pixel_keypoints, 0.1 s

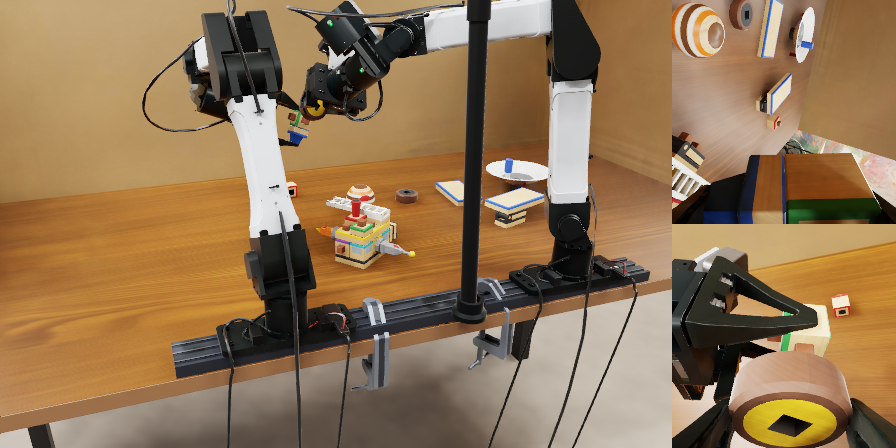R -35 -218 1093, -49 20 85, 87 12 47, 51. L -77 -190 1170, 85 21 47, 29 -95 -10, 63. Camera 517, -1 -92 -40

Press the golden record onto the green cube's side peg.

R514299491477328507492327489 L405329500464341502458373498
